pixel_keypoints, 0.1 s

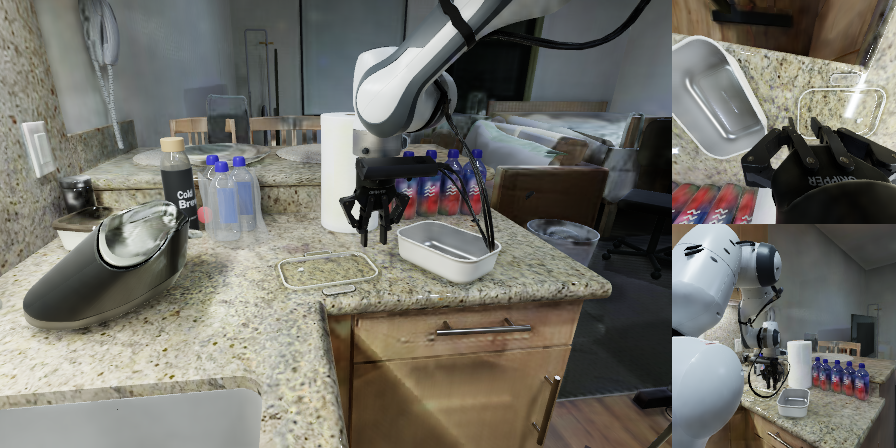R 75 30 751, 0 94 35, -96 10 -26, 36. Camera 360, 1 -93 -36

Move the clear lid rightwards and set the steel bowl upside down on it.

R537447516546530516523534518
